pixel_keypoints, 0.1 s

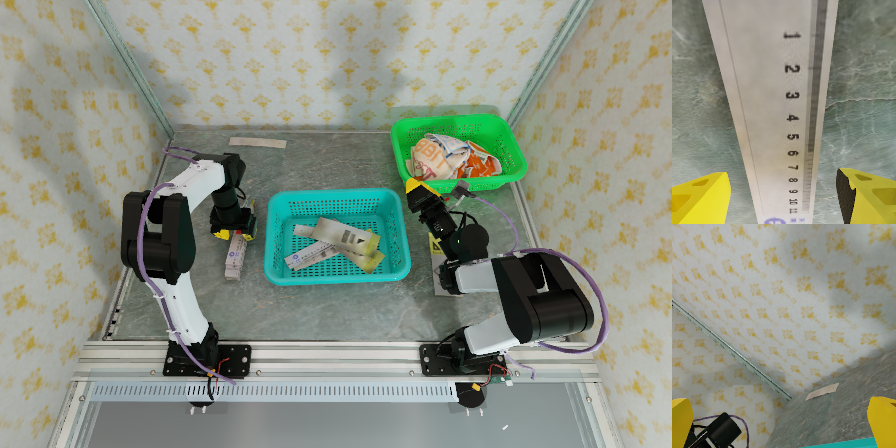R 189 -91 780, -47 -86 19, 43 -3 90, 93. L -271 32 912, -2 65 76, 100 5 -2, 53. Camera 855, 0 -50 -87

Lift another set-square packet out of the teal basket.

R607508500575439496585444504 L389465474414514476385509480
